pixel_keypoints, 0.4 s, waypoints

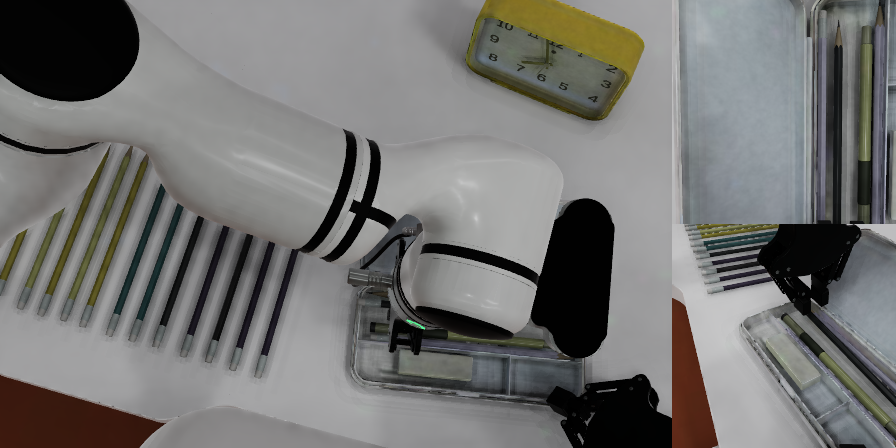R 189 149 718, -59 -21 78, 60 -75 26, 0. L 55 67 730, -4 18 98, -10 98 -19, 14. Camera 752, 0 -33 -94

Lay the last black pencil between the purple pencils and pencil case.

R851853500718778501730749500 L577597535558645531562594529
